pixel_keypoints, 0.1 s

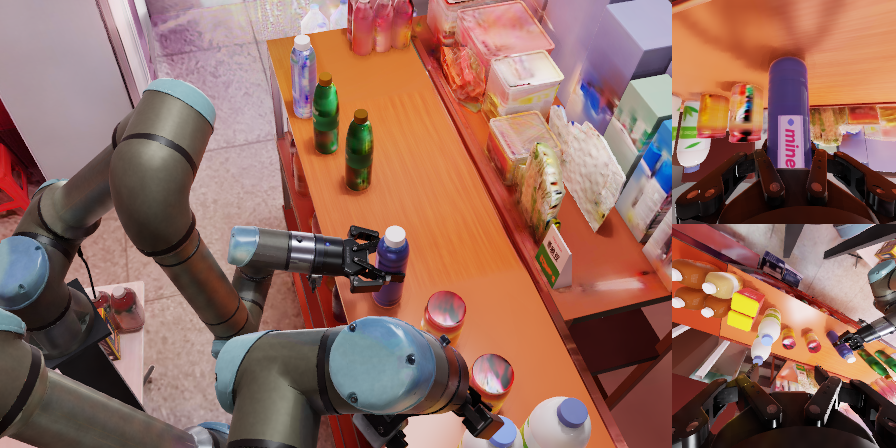R 148 192 771, 37 27 89, -62 -64 45, 88. L 120 75 1223, 97 11 20, -3 -80 59, 60. Camera 1539, 0 -59 -80

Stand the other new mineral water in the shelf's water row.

L498535479558532469560557488
